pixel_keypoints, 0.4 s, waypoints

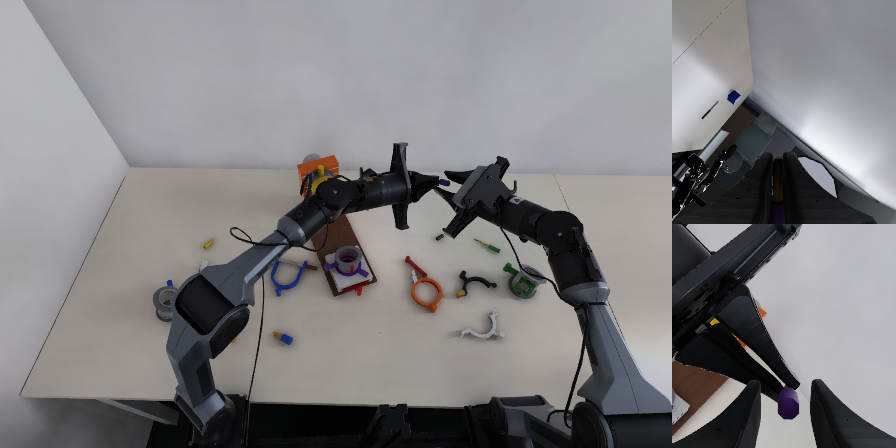R 206 -76 712, -56 -42 71, 61 -79 1, 28. L 185 -84 739, 90 -20 40, -7 -95 -30, 5. Camera 929, 0 -57 -82

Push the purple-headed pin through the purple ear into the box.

R663475502601452502614425502 L542451500594429501594443499
